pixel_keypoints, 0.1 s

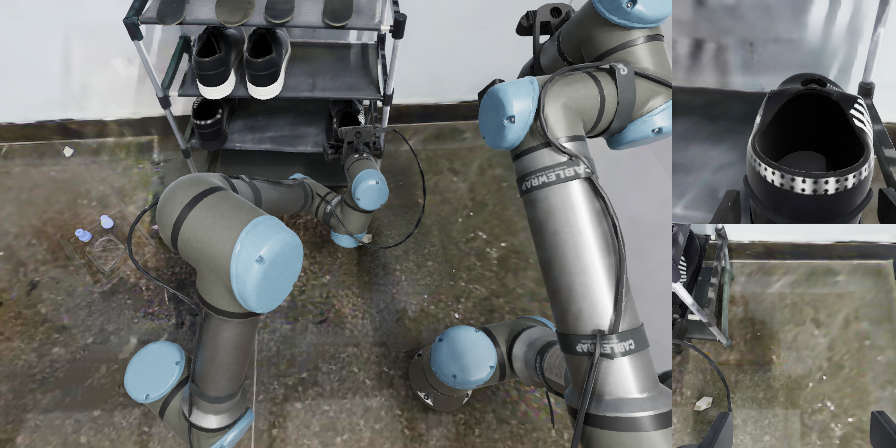R 326 -219 724, -3 9 100, 100 -7 3, 88. L 35 -233 1046, -11 -56 82, 99 -11 6, 88. Camera 993, 0 -55 -84

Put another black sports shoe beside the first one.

R705285500 L519400501530370501494376501
